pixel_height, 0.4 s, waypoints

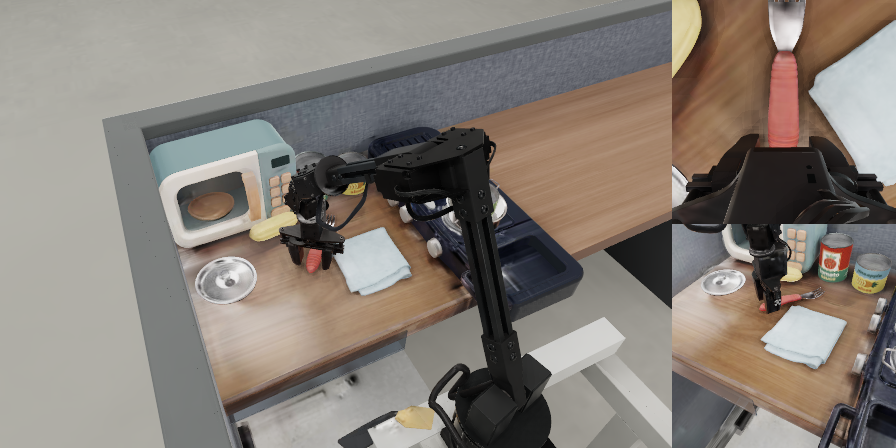R -38 599 527, 0 100 1, 98 1 -21, 34. Camera 621, 0 71 71, 100 0 0

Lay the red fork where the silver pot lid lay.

R313261015499500499466
